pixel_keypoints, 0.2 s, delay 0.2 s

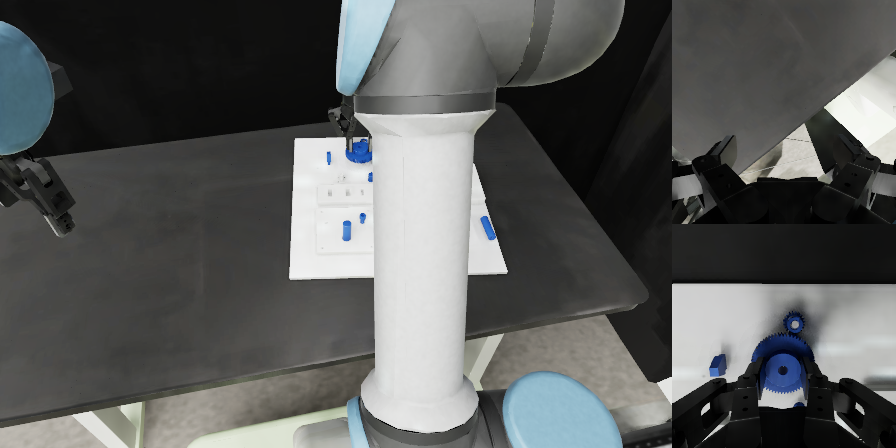R 51 -170 1018, 1 66 75, 100 -3 2, 31. L -337 -13 546, 0 66 75, 87 37 -32, 85. Camera 703, 0 -66 -75

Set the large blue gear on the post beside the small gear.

R526309504519382504529382504 L148354500
